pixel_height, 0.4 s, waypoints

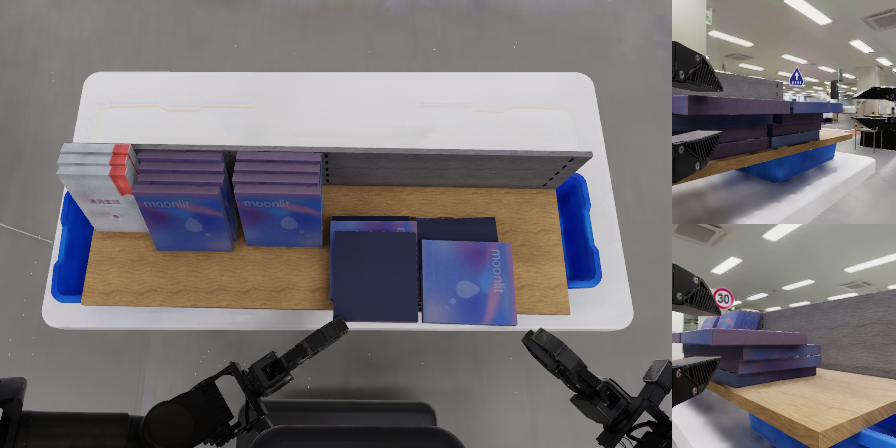R 330 844 67, -69 -1 72, 0 100 1, 38. L 2 849 85, 83 2 56, -1 100 -2, 37. Camera 1002, 0 95 30, 100 0 0

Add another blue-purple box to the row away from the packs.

R535338159500500500499 L352318155501500500501
